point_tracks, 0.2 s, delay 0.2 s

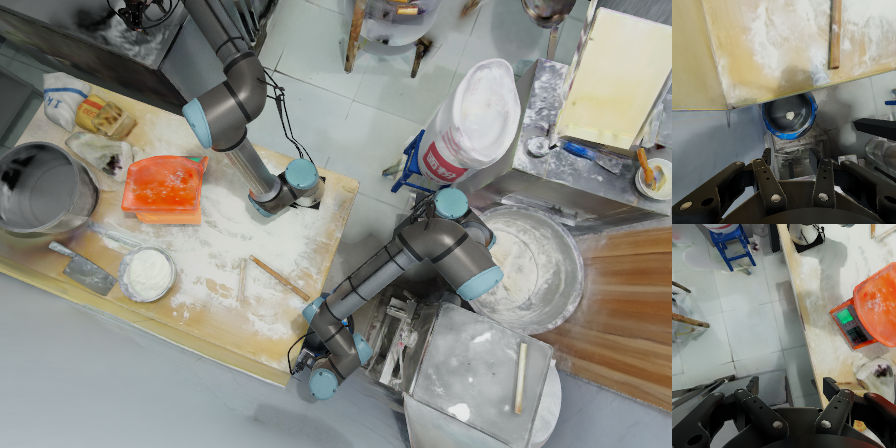R -576 -640 1062, 0 17 99, -57 81 -14, 88. L -35 473 1173, 0 17 99, 55 -83 14, 57. Camera 1379, 0 -17 -99
0: (132.9, -8.7, 0.944)
1: (166.4, 11.4, 1.070)
2: (144.7, 35.9, 1.055)
10: (324.8, 366.7, 1.055)
11: (332.0, 348.4, 1.179)
12: (320.0, 367.6, 1.168)

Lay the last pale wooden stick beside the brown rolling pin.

0: (132.9, -8.8, 0.944)
1: (166.5, 11.4, 1.070)
2: (144.7, 35.8, 1.055)
10: (382.9, 378.1, 1.031)
11: (379.4, 356.3, 1.156)
12: (377.1, 379.6, 1.144)
